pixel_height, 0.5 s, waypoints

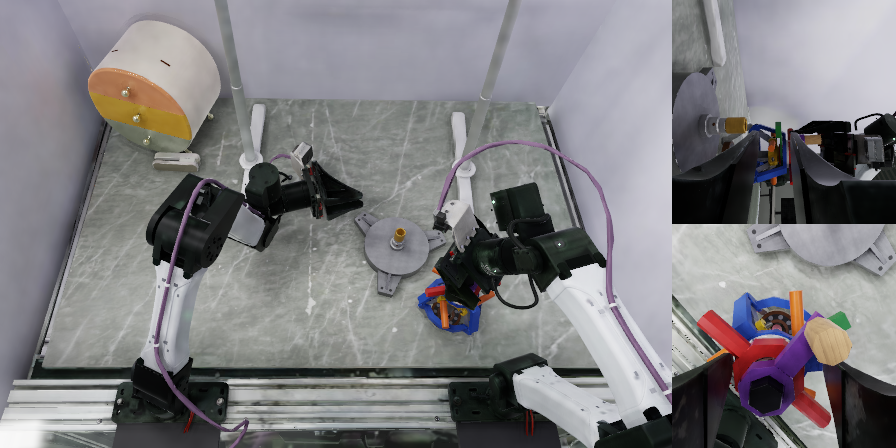R 248 788 360, -45 84 31, 58 1 82, 75. L 68 831 552, 96 -3 28, -2 -100 -1, 27. Camera 954, 3 86 51, 100 -4 0

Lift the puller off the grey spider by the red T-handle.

R467279180496500498501 L355198123500500500501
